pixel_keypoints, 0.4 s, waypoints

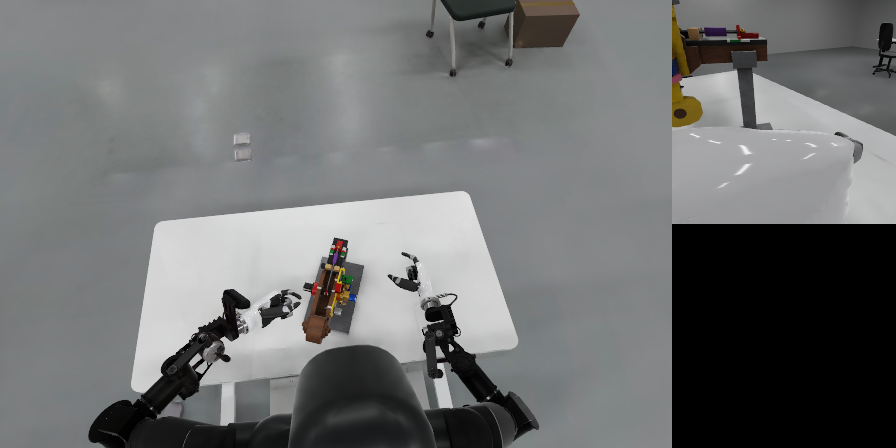R 183 127 1163, -85 -38 37, 51 -75 41, 76, tips -63 118 188, -70 206 193, -55 135 143, -77 133 138, -98 136 136. L -99 209 1044, 97 -11 -20, 9 -60 80, 10, tips 23 139 189, 28 169 200, 30 137 150, 52 135 148, 72 138 148. Camera 1229, -2 -50 -87

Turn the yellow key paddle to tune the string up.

R596588500552583498566542501t500501500i500499500 L408583451453587484450606484t500500500i500501500
